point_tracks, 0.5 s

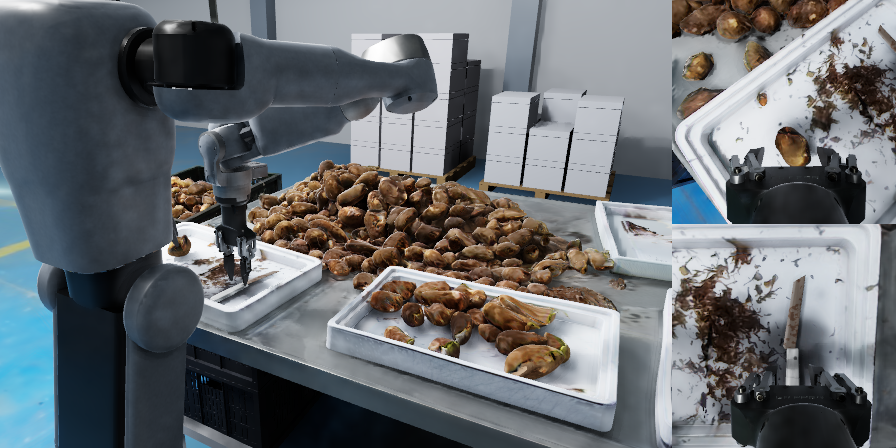R -208 116 1086, 0 94 35, 83 20 -53, 38. L -391 34 1250, 32 85 42, 30 33 -90, 68. Camera 530, 0 -94 -35
0: (234.7, 225.5, 1.044)
1: (228.9, 274.9, 1.101)
2: (248.5, 281.7, 1.070)
10: (153.5, 195.4, 1.200)
11: (176.9, 244.7, 1.211)
12: (176.3, 231.8, 1.290)

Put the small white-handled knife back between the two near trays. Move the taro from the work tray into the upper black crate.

0: (232.8, 204.8, 1.029)
1: (227.0, 255.9, 1.086)
2: (246.8, 262.3, 1.056)
10: (143.3, 176.3, 1.176)
11: (167.5, 226.7, 1.186)
12: (167.6, 214.7, 1.267)
